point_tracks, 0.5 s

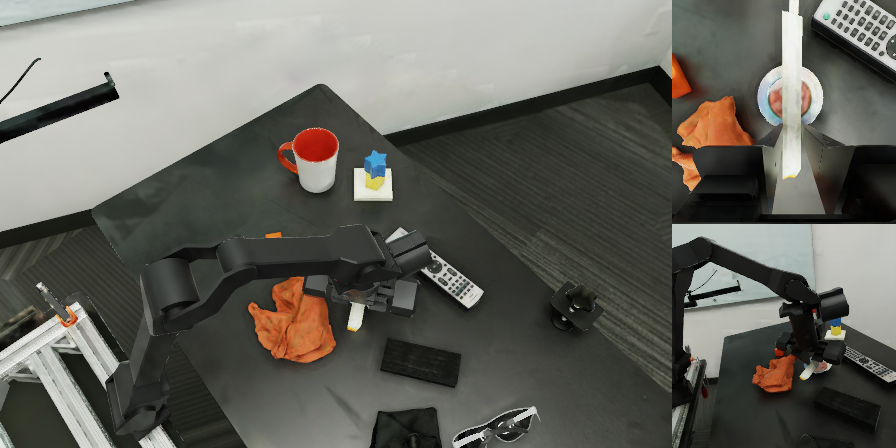R 42 126 983, 2 30 95, 98 19 -8, 19. Camera 936, 0 -54 -84
0: (361.6, 282.3, 0.868)
1: (349.0, 293.4, 0.984)
2: (370.7, 298.0, 0.981)

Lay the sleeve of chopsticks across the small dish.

0: (360.6, 285.9, 0.880)
1: (342.0, 295.6, 0.997)
2: (376.0, 302.7, 0.992)
